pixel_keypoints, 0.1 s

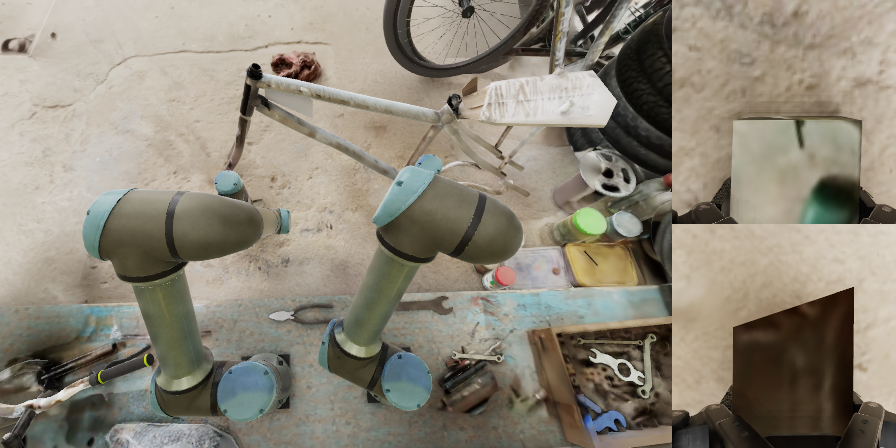R 262 -49 1183, -3 38 92, -99 -13 2, 79. L -322 -2 1186, -3 38 92, -100 5 -6, 88. Camera 1123, 3 -38 -92

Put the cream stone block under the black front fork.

R575459514575481513560479513 L409479500404499500428498500
